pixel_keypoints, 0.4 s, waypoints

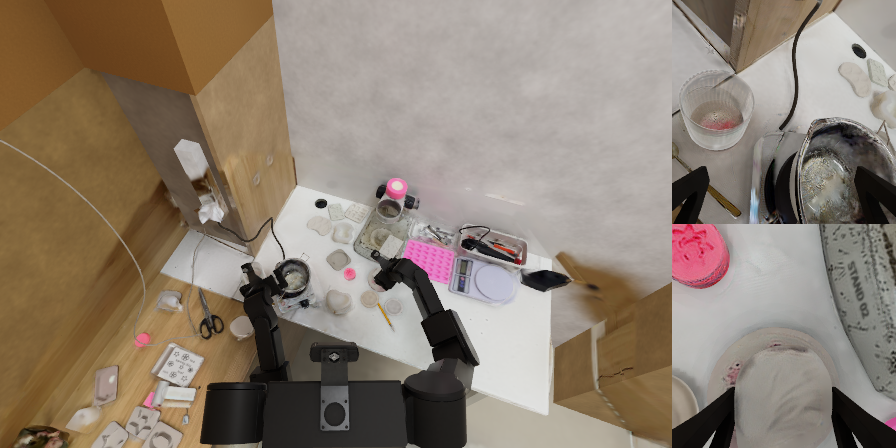R 175 197 1370, -31 26 91, 65 -64 40, 61. L -234 185 1230, -2 -30 95, 88 -45 -13, 99. Camera 1268, 1 -57 -82

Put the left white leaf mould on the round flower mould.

R560571501540588503551570499 L425608501
